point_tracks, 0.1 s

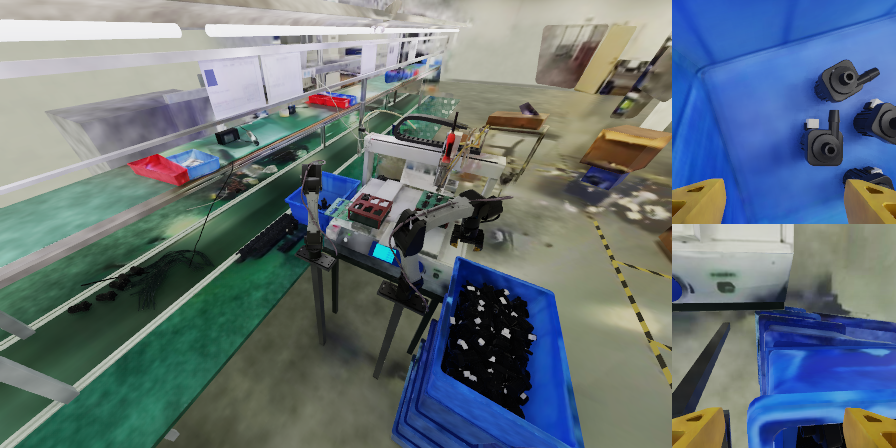R 515 90 919, 25 67 70, 86 18 -48, 53. L -163 -201 1511, -26 41 87, 71 -53 46, 53. Camera 1052, 0 -77 -64
0: (469.7, 226.7, 0.835)
1: (455.0, 244.5, 0.937)
2: (475.6, 248.7, 0.901)
10: (314.4, 183.0, 1.406)
11: (315.3, 190.8, 1.527)
12: (306.9, 195.9, 1.494)

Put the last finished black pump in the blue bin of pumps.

0: (461.5, 221.3, 0.862)
1: (447.8, 237.3, 0.968)
2: (466.8, 242.2, 0.933)
10: (311.3, 184.0, 1.388)
11: (312.6, 192.0, 1.509)
12: (304.0, 197.3, 1.475)
